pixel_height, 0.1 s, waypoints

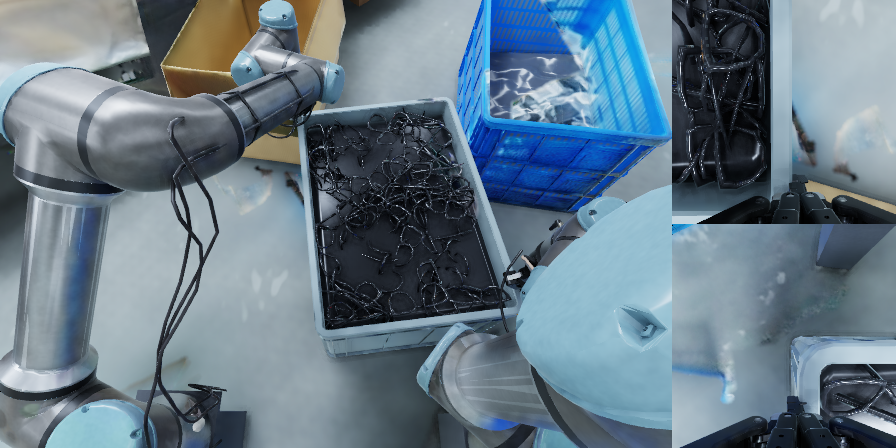R 374 771 236, 0 100 1, -99 1 -11, 0. L -137 773 720, -1 100 0, -99 -1 -12, 0. Camera 1126, -3 89 45, 100 3 0

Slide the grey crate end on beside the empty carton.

R518289354499502501500 L299120351500501500500
